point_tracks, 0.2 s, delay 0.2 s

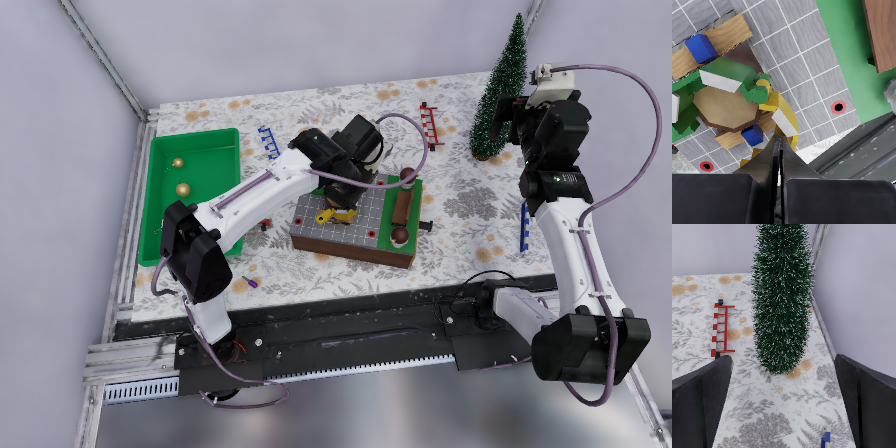R 379 -229 762, 13 -80 59, 98 1 -19, 85. L 31 -44 822, 29 14 94, 78 54 -32, 0. Camera 881, -2 -46 -89
0: (531.9, 152.2, 0.692)
1: (493.9, 113.1, 0.773)
2: (549.0, 110.8, 0.752)
10: (333.6, 191.8, 0.709)
11: (353.5, 206.5, 0.819)
12: (346.4, 201.7, 0.825)

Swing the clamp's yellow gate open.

0: (531.9, 152.2, 0.692)
1: (493.9, 113.1, 0.772)
2: (549.2, 110.8, 0.752)
10: (346.9, 191.6, 0.706)
11: (365.7, 203.4, 0.816)
12: (356.8, 203.8, 0.822)
